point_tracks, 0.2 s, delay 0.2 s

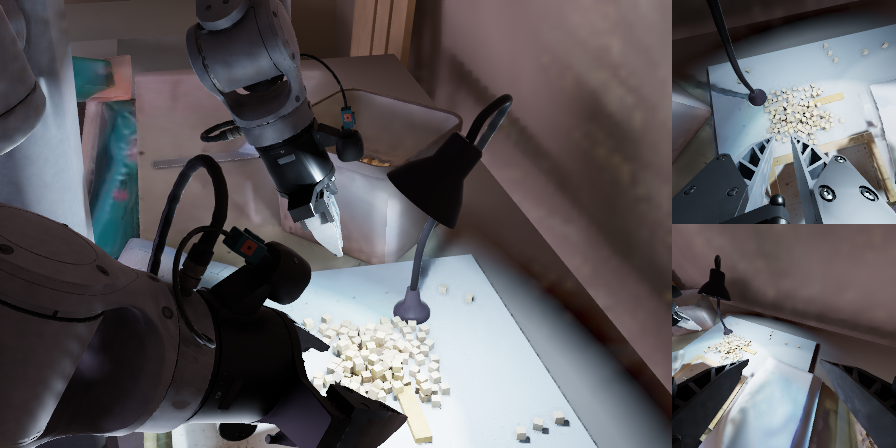R 12 102 547, 66 24 71, 59 43 -69, 82. L -4 26 950, 37 80 47, -4 52 -85, 18. Camera 655, 0 -86 -51
0: (213.1, 358.3, 0.462)
1: (309.6, 339.5, 0.582)
2: (403.6, 426.9, 0.512)
10: (290.7, 157.8, 0.894)
11: (331.4, 255.6, 0.934)
12: (332.9, 237.7, 0.966)

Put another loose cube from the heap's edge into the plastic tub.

10: (236.7, 190.8, 0.857)
11: (272.5, 298.7, 0.884)
12: (283.9, 280.7, 0.916)
